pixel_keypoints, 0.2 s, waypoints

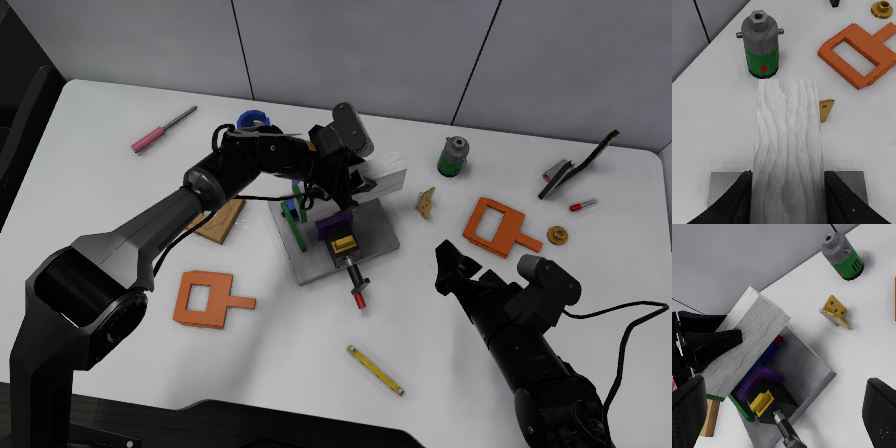R 169 53 654, -18 -56 81, 74 46 49, 81. L 42 -78 805, 65 7 75, 35 85 -39, 35. Camera 870, 0 -38 -92

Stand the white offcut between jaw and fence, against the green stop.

R672686508602568520650613509 L476405498531427507526411490
